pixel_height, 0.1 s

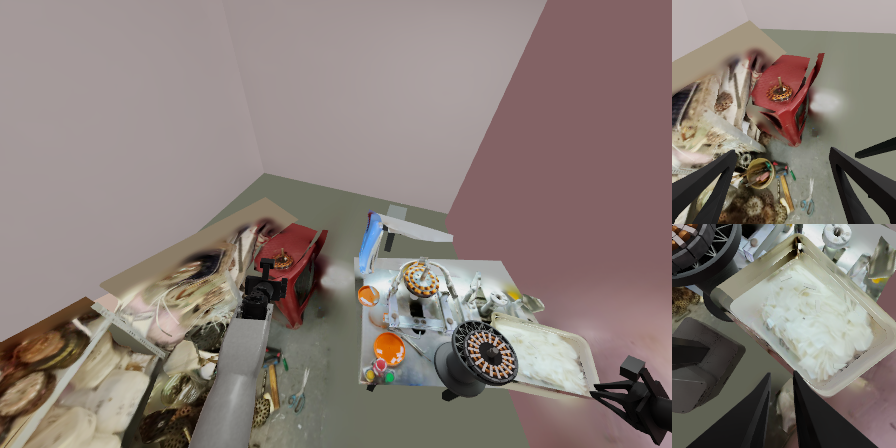R 628 661 109, -27 83 49, 87 -1 49, 21. L -237 723 451, -9 60 79, 99 16 0, 89. Base. Camera 868, 0 70 72, 100 0 0

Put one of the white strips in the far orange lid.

R599393207500500500501 B510502503
